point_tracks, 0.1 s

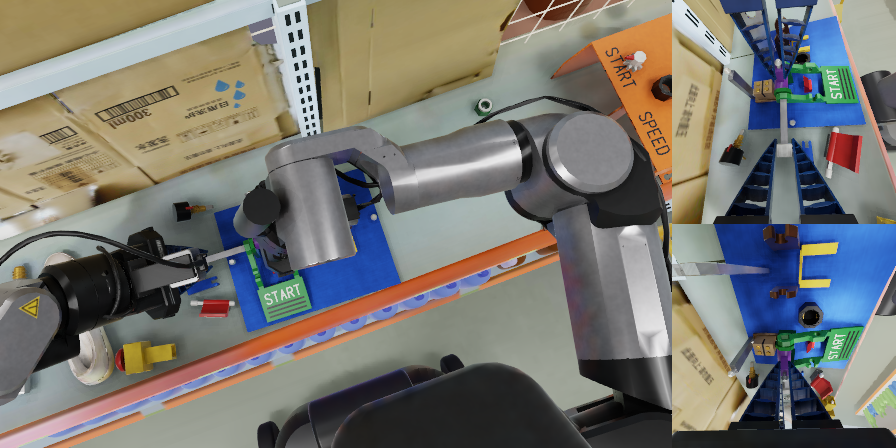R -108 22 786, -28 14 95, 28 96 -6, 10. L -203 56 804, 57 -17 80, 30 95 0, 20. Camera 846, 0 -19 -98
0: (276.9, 227.8, 0.672)
1: (260.1, 229.3, 0.787)
2: (265.7, 248.7, 0.785)
10: (131.2, 282.5, 0.707)
11: (205.3, 274.2, 0.804)
12: (197.4, 248.9, 0.804)

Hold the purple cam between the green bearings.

0: (281.9, 240.9, 0.672)
1: (262.4, 235.2, 0.786)
2: (266.5, 248.1, 0.787)
10: (131.5, 282.5, 0.707)
11: (203.5, 267.9, 0.804)
12: (199.5, 255.2, 0.804)
